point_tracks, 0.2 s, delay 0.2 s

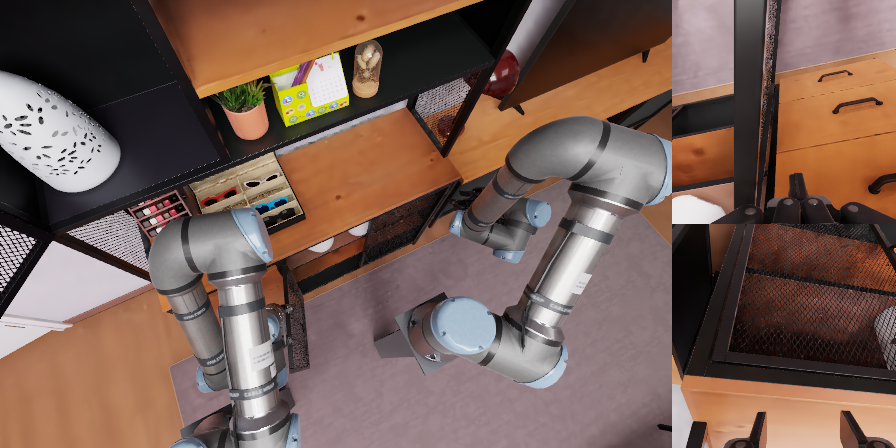R 440 -97 1184, -43 -22 88, -79 57 -24, 52. L -205 294 1125, -7 9 99, -97 22 -9, 0. Camera 644, 0 -39 -92
0: (483.9, 202.6, 1.079)
1: (463.6, 191.8, 1.193)
2: (449.7, 202.7, 1.176)
10: (272.5, 315.5, 1.006)
11: (274.0, 309.6, 1.124)
12: (279.7, 308.2, 1.126)

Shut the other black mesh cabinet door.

0: (484.0, 202.5, 1.079)
1: (463.6, 191.8, 1.193)
2: (449.8, 202.7, 1.176)
10: (282.5, 315.5, 1.022)
11: (282.6, 308.6, 1.140)
12: (288.2, 307.2, 1.142)
